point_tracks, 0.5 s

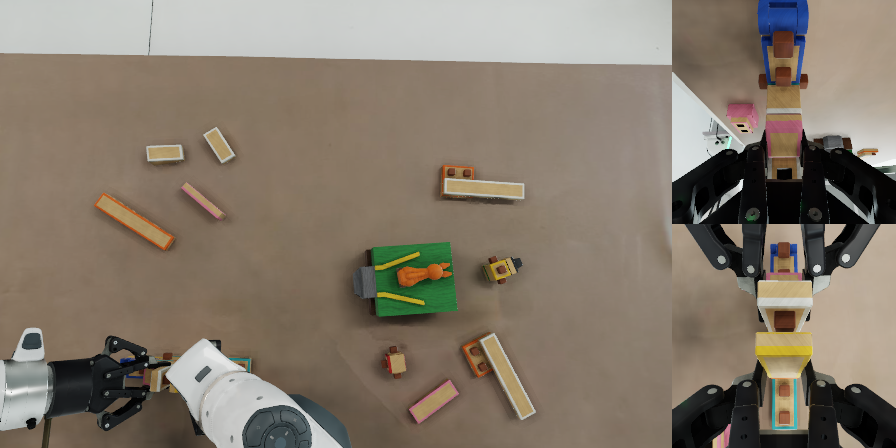R -234 253 716, -53 11 84, 4 -99 16, 31. L -289 250 715, 69 13 71, 3 -99 15, 32. Camera 864, 2 -15 -99
0: (216.4, 392.0, 0.615)
1: (193.5, 393.0, 0.712)
2: (196.2, 360.6, 0.720)
10: (80.7, 385.5, 0.630)
11: (162.7, 359.2, 0.719)
12: (159.9, 391.7, 0.711)

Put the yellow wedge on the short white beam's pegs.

0: (214.1, 391.6, 0.616)
1: (192.3, 382.7, 0.715)
2: (193.3, 370.1, 0.718)
10: (80.8, 385.5, 0.630)
11: (162.0, 369.1, 0.717)
12: (160.9, 381.7, 0.714)
